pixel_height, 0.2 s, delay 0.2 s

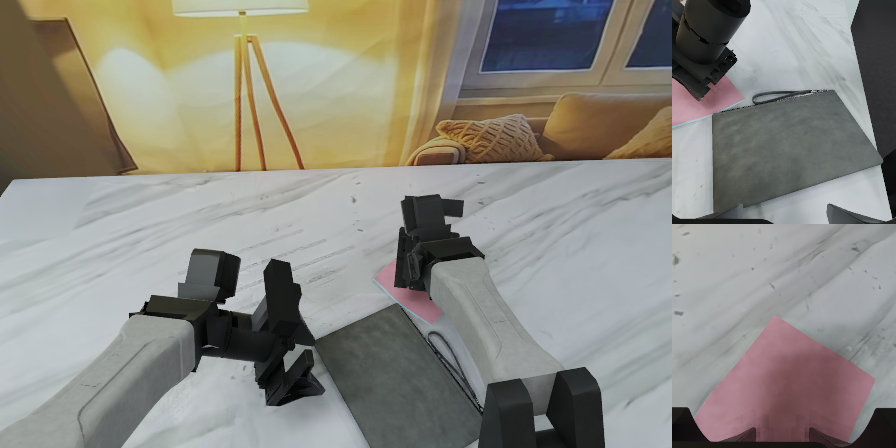R 143 673 527, 14 73 67, 98 -2 -17, 47. L -45 611 334, 84 51 16, 19 -2 -98, 74. Camera 696, -1 70 71, 100 2 0

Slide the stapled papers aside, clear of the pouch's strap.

R427293006495503502502 L312366084500500500500
